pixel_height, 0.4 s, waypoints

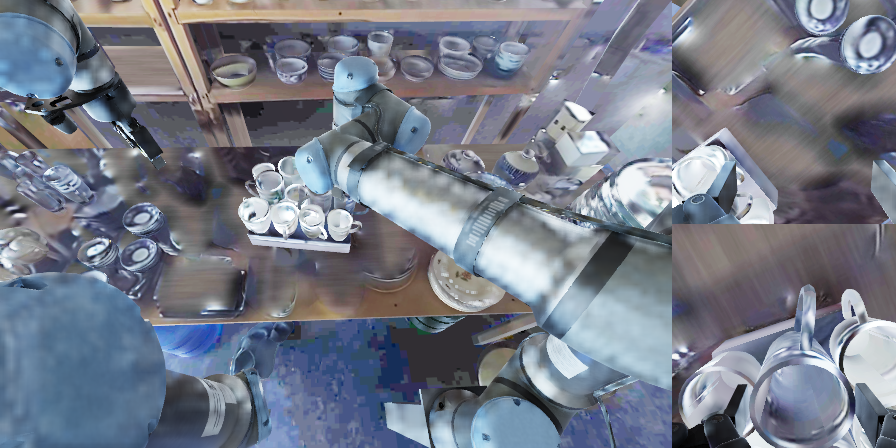R 39 572 468, 0 100 -1, -39 -1 -92, 72. L -389 438 440, 0 100 0, -77 0 64, 88. Camera 763, 2 85 53, 100 -2 0

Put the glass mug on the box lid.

R354162294501500500516 L149156325
